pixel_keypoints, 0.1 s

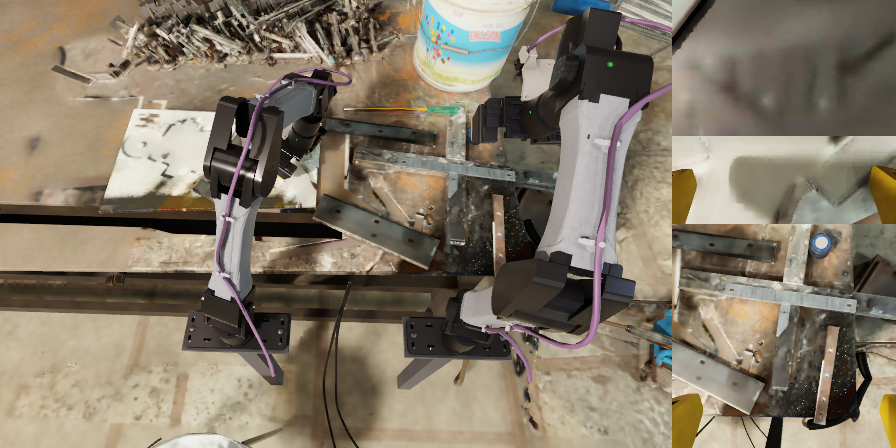R 295 -154 679, -2 1 100, 100 2 2, 93. L -101 -162 984, -27 33 90, 51 -75 43, 93. Camera 803, 1 -48 -88

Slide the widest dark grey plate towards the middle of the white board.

L468368515473384513447431516
